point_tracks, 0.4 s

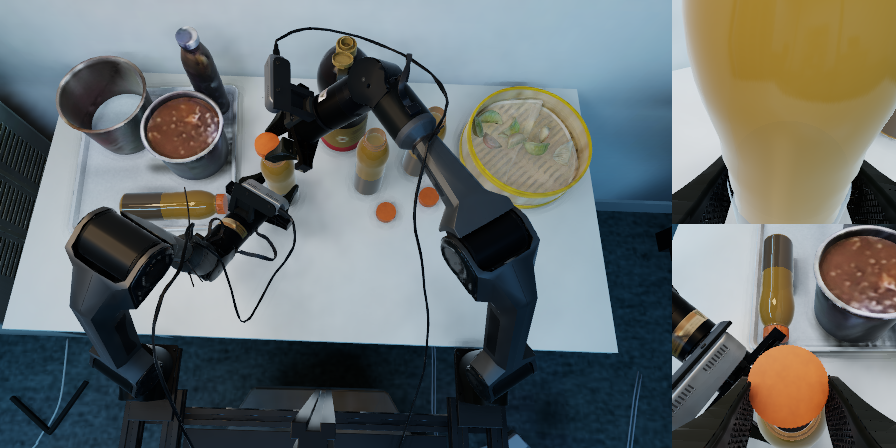R -103 -131 736, -71 26 65, -4 -94 33, 40. L -111 -82 883, 51 -66 55, 84 51 -17, 58. Camera 895, 1 -32 -95
0: (324.3, 113.6, 0.659)
1: (273.5, 160.8, 0.726)
2: (273.6, 128.4, 0.747)
10: (241.6, 222.5, 0.817)
11: (296.2, 192.7, 0.877)
12: (263.7, 172.9, 0.890)

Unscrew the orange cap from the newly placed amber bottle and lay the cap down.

0: (328.1, 119.3, 0.648)
1: (277.4, 154.7, 0.726)
2: (279.1, 138.4, 0.736)
10: (241.2, 224.1, 0.817)
11: (302.8, 199.0, 0.876)
12: (256.1, 170.7, 0.894)
